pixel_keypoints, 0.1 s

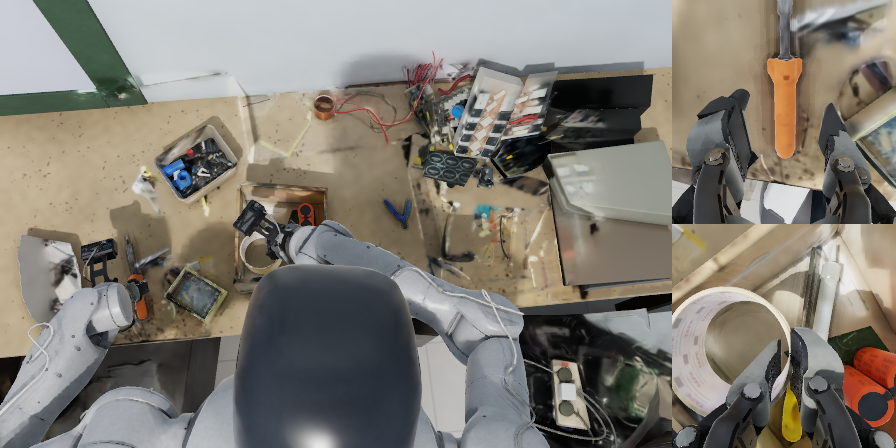R -145 29 1258, -52 -9 85, 54 -80 25, 6. L -451 142 1259, -12 -6 99, 95 -28 10, 48. Camera 1306, 1 -31 -95

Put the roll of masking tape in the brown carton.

R460538527434533526438523524 L283610500313588500281603500
